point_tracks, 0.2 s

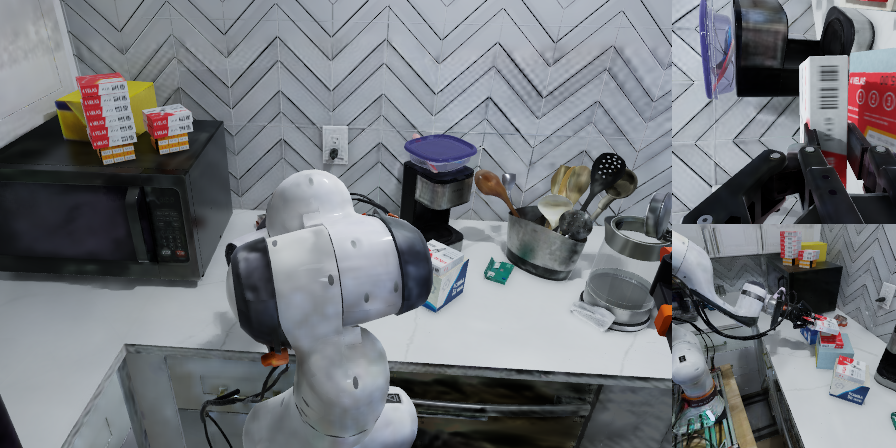R 29 11 1198, 63 -17 76, -12 95 31, 24. Camera 835, 1 -86 -51
0: (314.2, 238.5, 1.107)
1: (349.6, 219.9, 1.191)
2: (347.2, 237.8, 1.205)

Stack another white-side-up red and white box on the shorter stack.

0: (301.3, 232.5, 1.092)
1: (334.6, 218.5, 1.184)
2: (333.7, 226.9, 1.190)
